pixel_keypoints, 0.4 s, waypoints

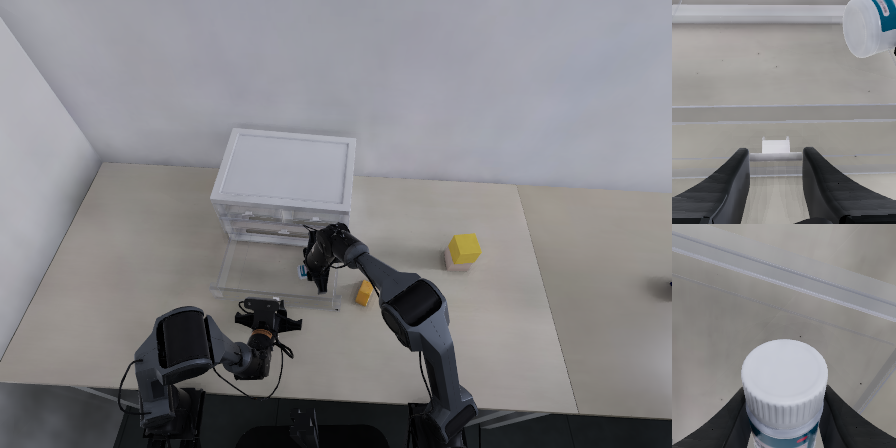R -66 124 1037, -28 43 86, 17 90 -39, 36. L -160 211 1018, 7 -39 92, 99 10 -3, 29. Camera 1016, 3 -53 -84

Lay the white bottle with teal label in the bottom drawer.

R486552519475564514477587518 L429664500447621500432618500
